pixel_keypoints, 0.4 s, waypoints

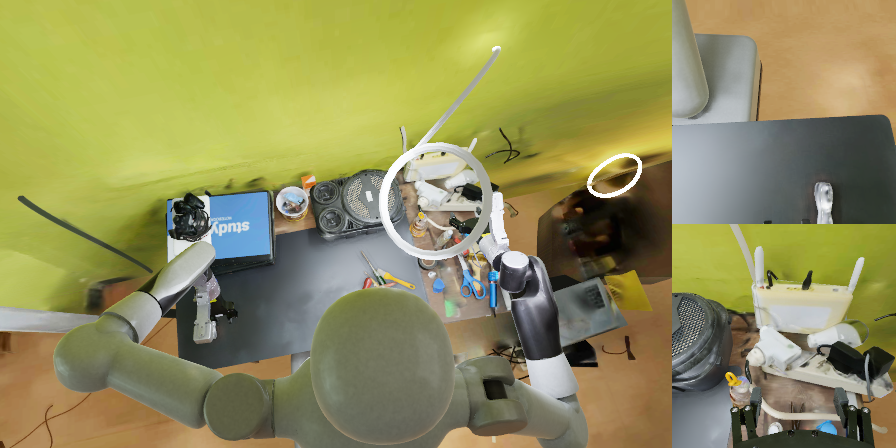R 366 -26 1226, -18 -55 81, 98 -20 8, 69. L -329 279 1278, 8 69 72, -99 15 -4, 28. Camera 1360, -2 -34 -94

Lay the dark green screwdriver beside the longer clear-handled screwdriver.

R649523500614491500645481500 L429584506429618511447610513
